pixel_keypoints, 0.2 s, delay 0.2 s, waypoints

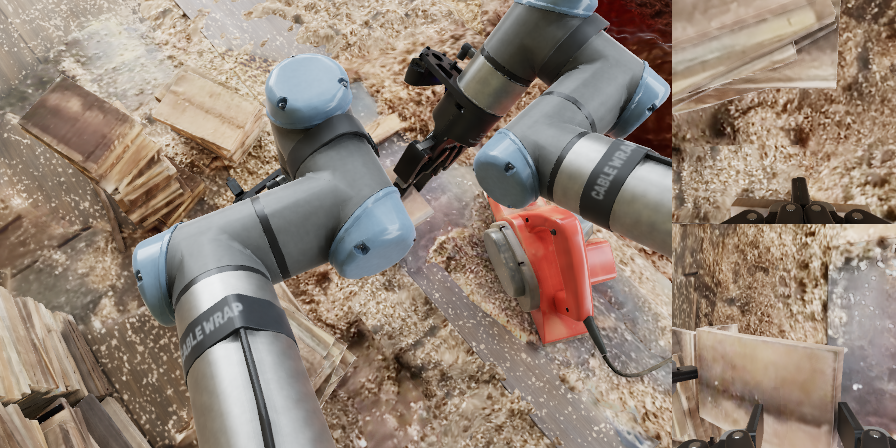R 103 -52 748, -47 64 61, 63 -24 74, 53. L -16 28 721, 3 47 88, -57 -72 40, 0. Camera 811, 0 -37 -93

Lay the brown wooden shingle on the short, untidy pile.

R608370466542470470570456468 L470485466473540472481557471
